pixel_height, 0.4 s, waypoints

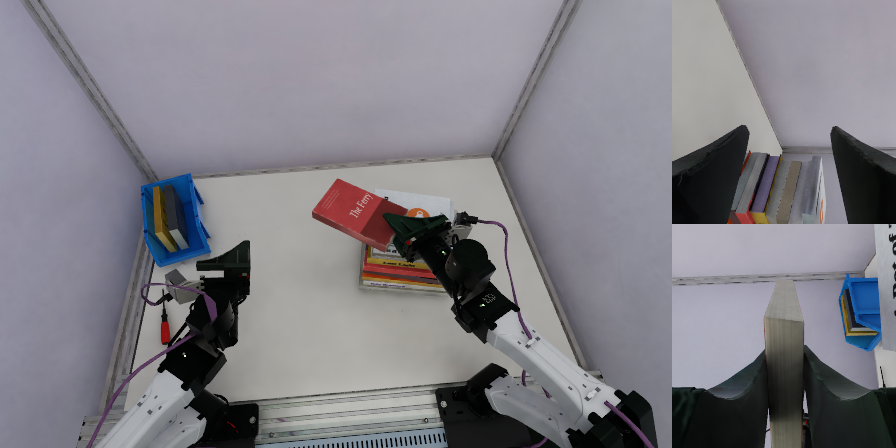R 99 646 426, -46 1 89, -1 100 -1, 21. L -218 706 382, -16 12 98, 23 -96 16, 59. Camera 976, -2 84 54, 100 2 0

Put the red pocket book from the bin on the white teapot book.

R408212325496477491479 L234239250481510524498
